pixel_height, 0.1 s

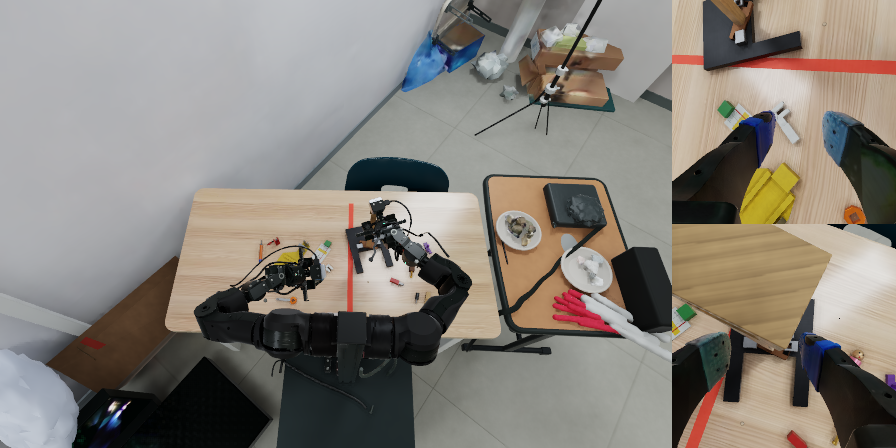R 125 1103 575, -17 75 64, 95 -4 30, 43. L -53 1155 415, 64 70 32, 11 32 -94, 30. Camera 1328, 0 89 46, 100 0 0

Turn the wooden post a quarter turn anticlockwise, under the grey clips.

R373223225500520501501 L321273173500500500501
